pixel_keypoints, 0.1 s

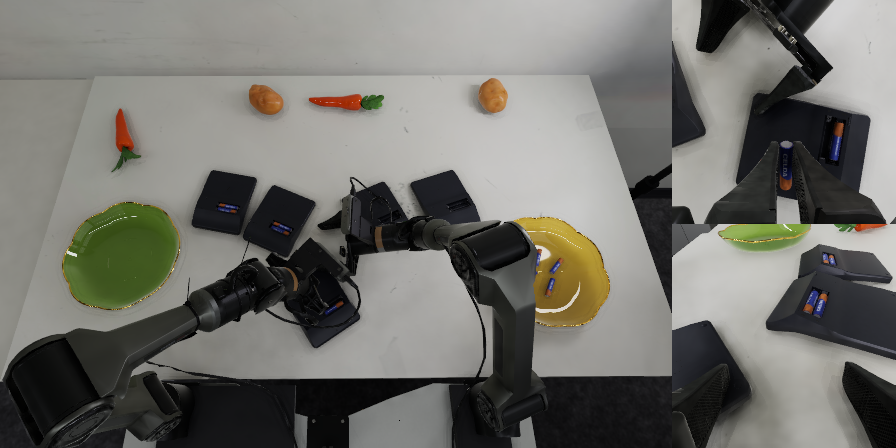R -30 50 892, -90 14 41, 6 -90 43, 94. L -51 114 795, 30 11 95, 70 65 -30, 9. Camera 857, 0 -41 -91

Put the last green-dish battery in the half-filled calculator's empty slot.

R538528511488574516491505515 L473601508502602504496591502
